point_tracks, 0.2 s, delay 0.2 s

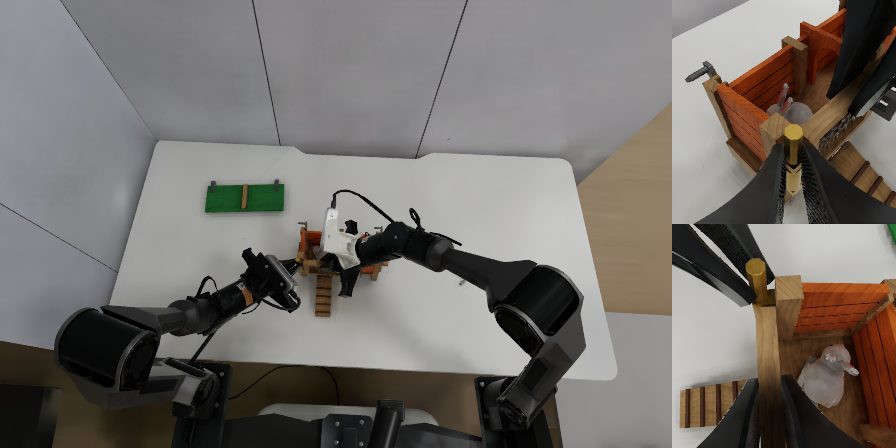R -21 88 885, -65 26 72, 9 -91 41, 11. L -92 92 880, 64 -32 70, 67 68 -30, 9. Camera 968, 1 -42 -91
0: (364.3, 252.6, 0.799)
1: (325.7, 270.8, 0.879)
2: (327.1, 257.5, 0.892)
10: (250.9, 289.4, 0.796)
11: (298.3, 270.6, 0.876)
12: (289.9, 261.2, 0.885)

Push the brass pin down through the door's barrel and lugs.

0: (364.1, 249.4, 0.801)
1: (325.8, 268.3, 0.880)
2: (326.4, 256.9, 0.891)
10: (251.3, 289.4, 0.799)
11: (298.1, 270.6, 0.880)
12: (290.5, 262.1, 0.888)
